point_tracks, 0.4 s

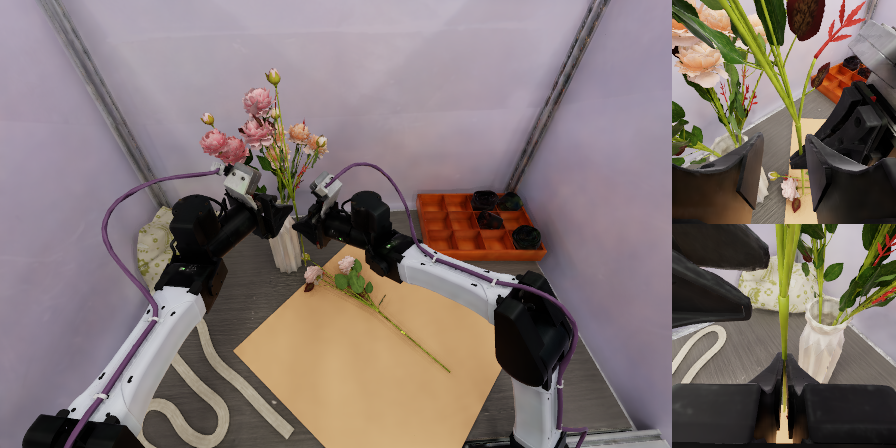R -87 1 743, -88 -28 38, 47 -63 62, 4. L -116 -44 678, 58 -61 54, 82 42 -39, 39. Camera 831, -3 -68 -73
0: (344.8, 240.6, 0.697)
1: (294.7, 227.8, 0.735)
2: (300.3, 221.3, 0.750)
10: (237.2, 239.9, 0.614)
11: (290.9, 208.5, 0.667)
12: (269.5, 197.2, 0.690)

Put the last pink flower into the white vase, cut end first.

0: (340.0, 239.8, 0.696)
1: (289.4, 225.7, 0.729)
2: (294.1, 219.8, 0.741)
10: (243.9, 233.5, 0.614)
11: (298.0, 203.7, 0.666)
12: (276.7, 192.6, 0.691)
